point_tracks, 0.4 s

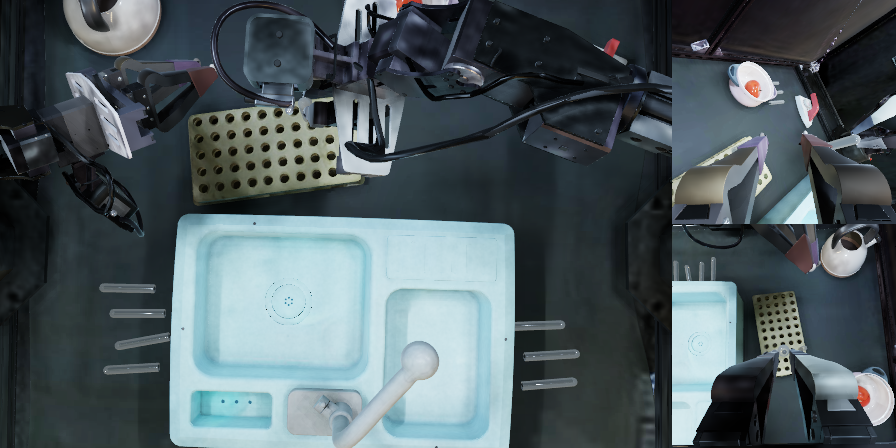R -23 -113 612, -52 0 86, 5 -100 3, 9. L -133 -145 639, 81 -39 44, 57 38 -72, 25. Camera 875, 0 -4 -100
0: (387.2, 76.8, 0.509)
1: (310.5, 117.3, 0.611)
2: (312.0, 86.1, 0.612)
10: (76.0, 112.3, 0.587)
11: (208.6, 78.5, 0.623)
12: (188.8, 68.3, 0.656)

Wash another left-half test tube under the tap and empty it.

0: (356.8, 94.9, 0.535)
1: (303.7, 130.1, 0.645)
2: (304.4, 109.7, 0.646)
10: (41.1, 164.1, 0.614)
11: (153.3, 116.3, 0.682)
12: (139.7, 141.3, 0.714)
